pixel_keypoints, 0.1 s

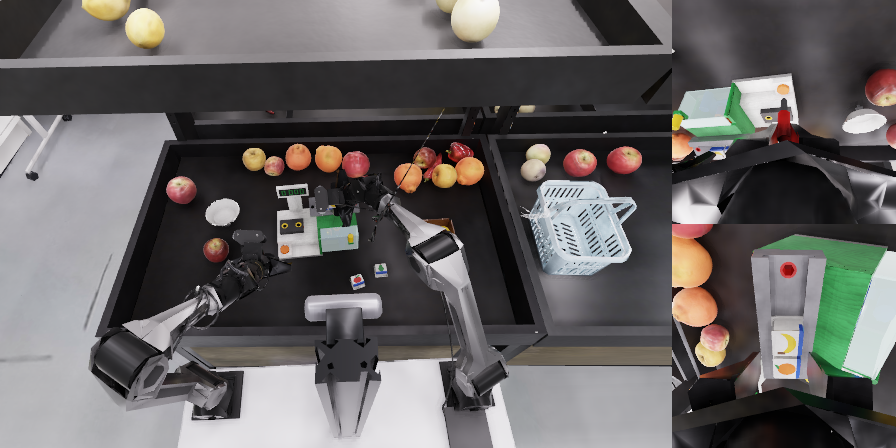R -6 -64 1125, -37 9 93, 10 99 -6, 43. L -178 93 991, 7 -10 99, -100 -4 7, 12. Camera 1084, -2 -54 -84

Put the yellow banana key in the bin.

R514460515497453514499488513 L419568500428553500436554500
